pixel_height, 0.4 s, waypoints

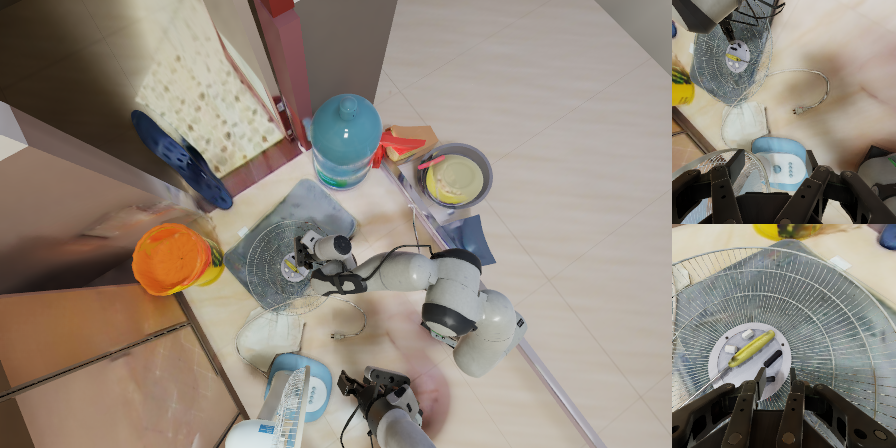R -158 1132 51, -52 85 -4, -10 -1 99, 33. L 57 827 -334, -31 95 9, 89 33 -31, 76. Camera 1191, 0 99 17, 100 0 0

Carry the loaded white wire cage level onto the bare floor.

R295238120493498489506 L343347323474532509491
